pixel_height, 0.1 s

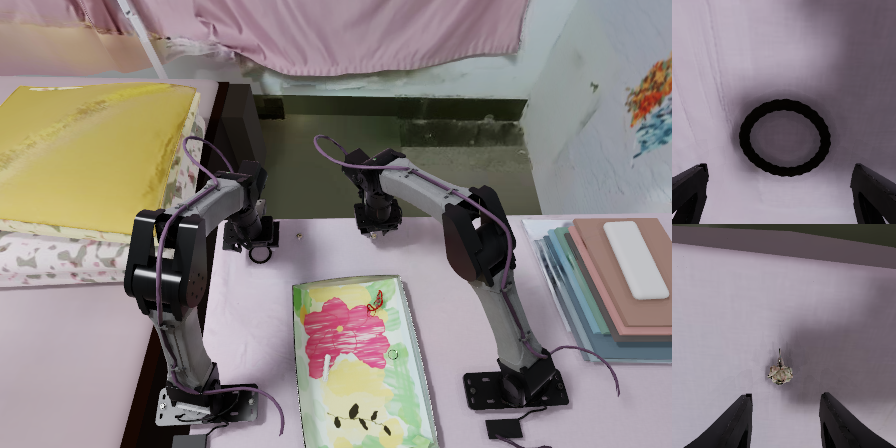R 84 876 484, 2 100 -4, 99 -2 13, 35. L -207 871 443, 0 100 -2, 100 0 5, 75. Camera 912, -1 86 50, 100 2 0

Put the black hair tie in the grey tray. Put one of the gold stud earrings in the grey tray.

R374236008502500502499 L259253011501500500501
